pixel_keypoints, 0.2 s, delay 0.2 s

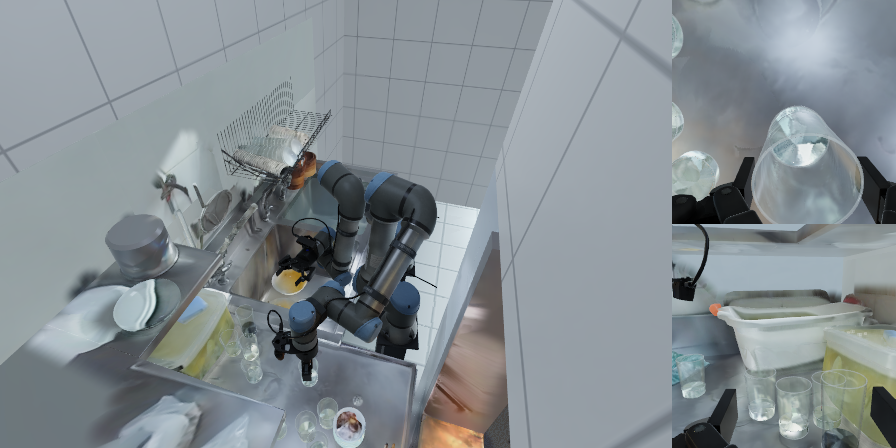R -194 216 1319, -53 56 -64, -85 -35 40, 88. L -92 478 1142, 0 75 66, -4 -66 75, 68. Camera 1604, 0 -76 -66

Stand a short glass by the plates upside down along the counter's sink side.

R468554500461592500439575500 L444616560447638542446656571
